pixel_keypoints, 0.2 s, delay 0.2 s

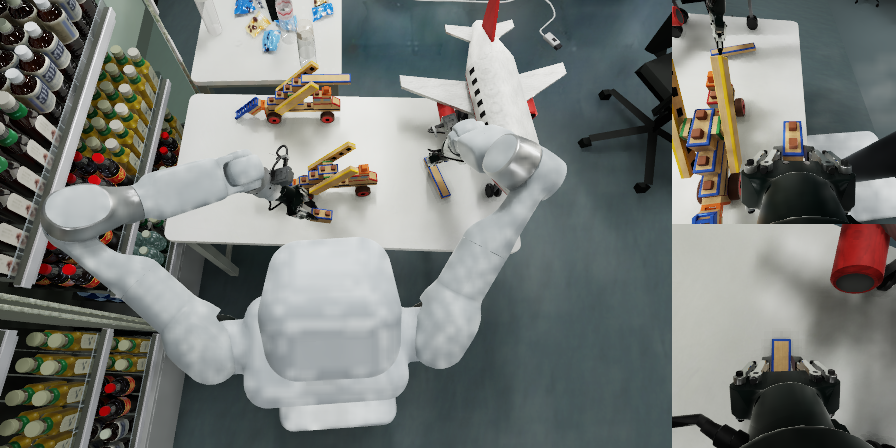R 331 -207 1321, -9 9 99, 94 -31 11, 31. L -60 -30 1143, 55 36 76, -4 92 -40, 31. Camera 1216, -1 -32 -95

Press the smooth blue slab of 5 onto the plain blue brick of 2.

R601397453583414457588410456 L455461500480490506481481495
